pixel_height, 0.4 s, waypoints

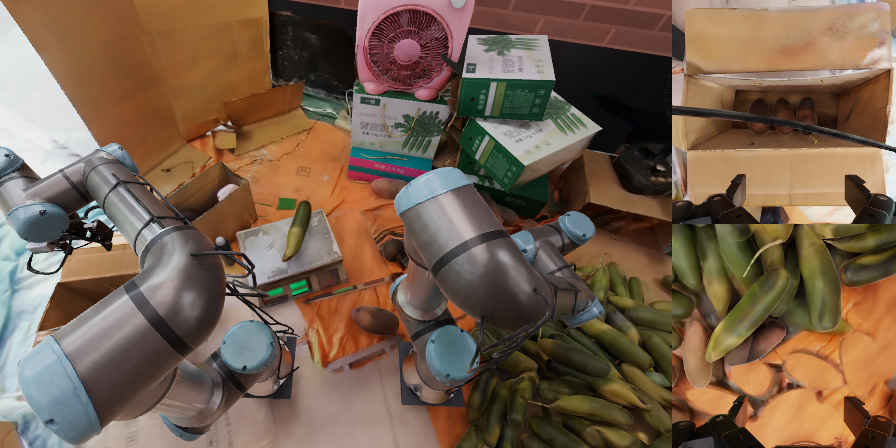R 516 963 435, -12 99 3, -78 -7 -62, 86. L -593 791 427, 0 100 -1, -99 0 -14, 88. Camera 1211, 2 84 54, 100 -2 0

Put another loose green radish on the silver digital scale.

R505339129501485502502 L091250421
